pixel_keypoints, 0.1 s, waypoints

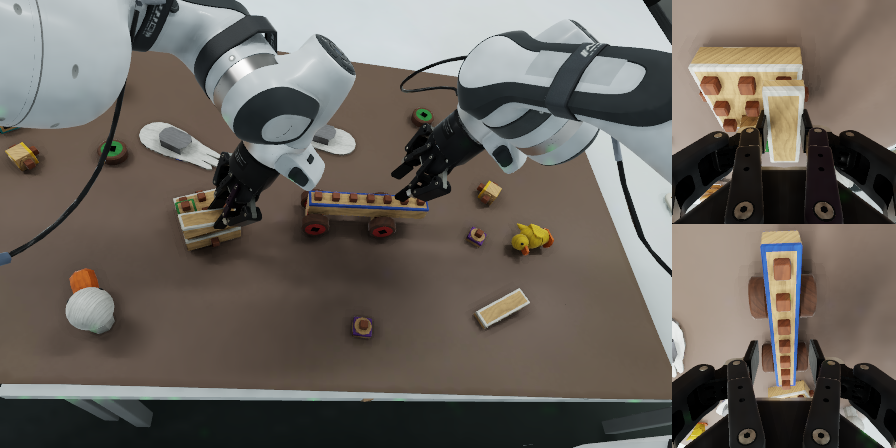R 113 -69 769, -57 47 67, 4 83 -55, 47. L -199 -14 742, -59 58 57, 39 82 -42, 31. Camera 714, 16 -52 -84

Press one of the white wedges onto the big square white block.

R615382499562420500566465500 L418424508386499517382484499
